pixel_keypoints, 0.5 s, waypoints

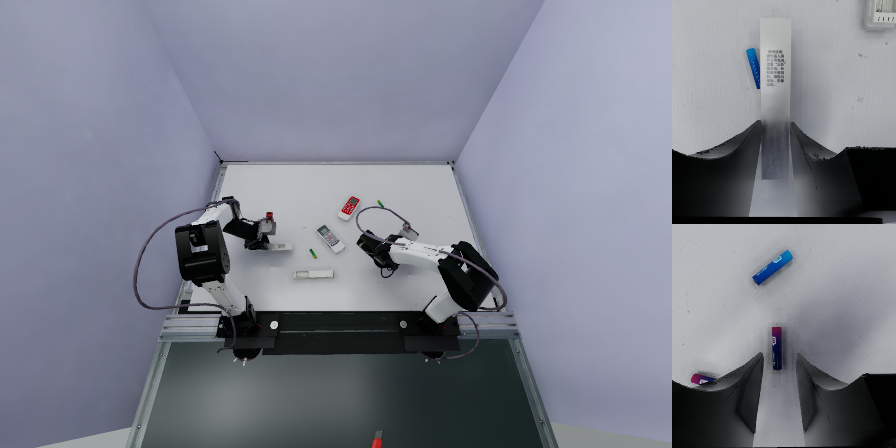R 219 127 1005, 48 -7 87, 72 60 -35, 29. L -262 79 1003, 68 36 64, 4 85 -52, 26. Camera 957, 1 -52 -85

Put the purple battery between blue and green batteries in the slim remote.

R546561516552546513559556518 L403515500431534507432528493
